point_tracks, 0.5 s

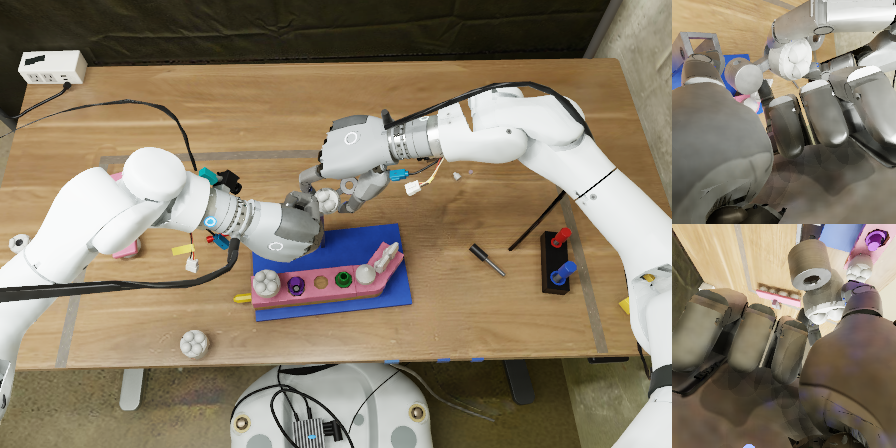R -10 -41 847, -19 40 90, 87 49 -4, 39, tips -66 -141 228, -63 -192 230, -31 -146 129, -10 -149 126, 9 -156 117. L -55 -17 865, 30 -48 82, 89 44 -7, 40, tips -54 140 219, -53 190 220, -20 149 122, 1 151 118, 20 157 110. Camera 1036, 0 -42 -91
0: (345.5, 158.9, 0.739)
1: (313.5, 188.8, 0.848)
2: (346.0, 207.2, 0.846)
3: (-0.066, -0.141, 0.228)
4: (-0.063, -0.192, 0.230)
5: (-0.031, -0.146, 0.129)
6: (-0.010, -0.149, 0.126)
7: (0.009, -0.156, 0.117)
10: (271.9, 252.2, 0.766)
11: (318.4, 221.4, 0.863)
12: (285.3, 205.1, 0.867)
13: (-0.054, 0.140, 0.219)
14: (-0.053, 0.190, 0.220)
15: (-0.020, 0.149, 0.122)
16: (0.001, 0.151, 0.118)
17: (0.020, 0.157, 0.110)

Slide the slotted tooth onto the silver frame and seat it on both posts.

0: (345.3, 158.8, 0.739)
1: (324.0, 194.8, 0.847)
2: (335.1, 201.1, 0.846)
4: (-0.063, -0.191, 0.230)
10: (264.9, 261.5, 0.746)
11: (314.5, 229.5, 0.842)
12: (279.0, 211.9, 0.847)
